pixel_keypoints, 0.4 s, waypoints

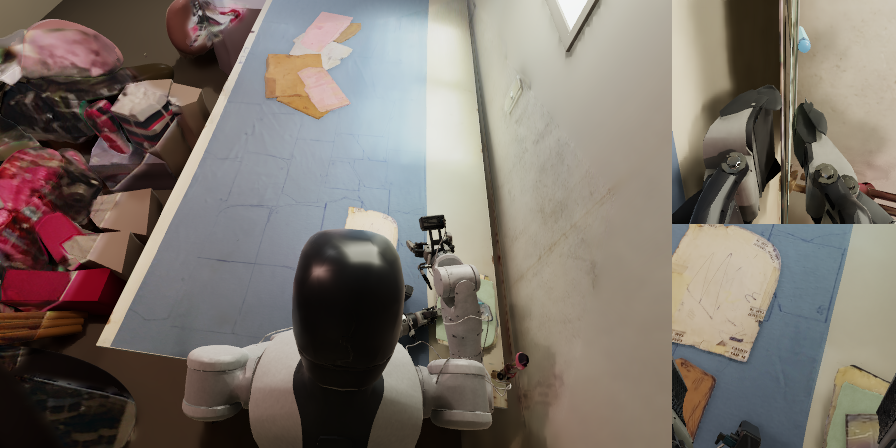R 288 49 1132, -8 -40 91, 99 -12 4, 120. L 365 305 1228, 94 -17 31, 19 -52 -84, 8. Camera 1241, 0 -54 -84

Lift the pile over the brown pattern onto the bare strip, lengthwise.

R603550500 L577643487612627482601634509
